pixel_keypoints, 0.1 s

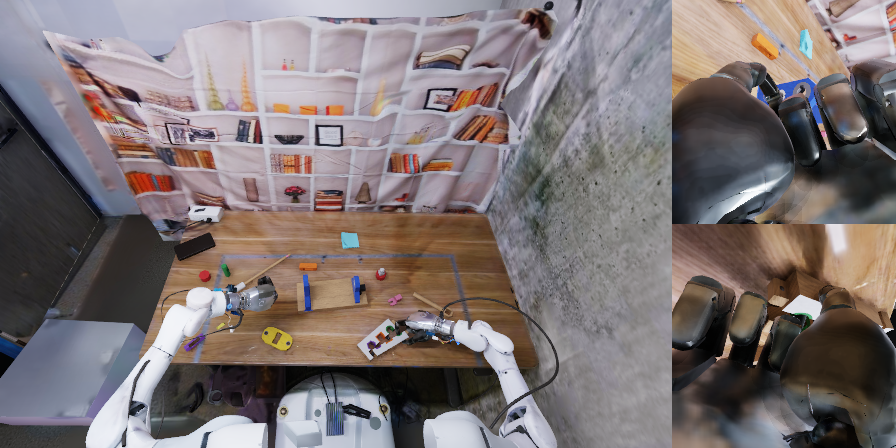R 247 431 1277, -64 70 33, 46 69 -56, 23, tips 44 -150 237, 45 -182 236, 36 -146 143, 59 -145 137, 72 -151 119. L -253 231 1219, -7 -31 95, 100 -4 6, 0, tips -34 172 214, -38 179 217, -21 159 126, 2 160 127, 18 171 111. Camera 1289, 2 -62 -78

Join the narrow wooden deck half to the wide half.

R588642500563666495566674505i500500500m500500500 L426622500t500500500i500500500
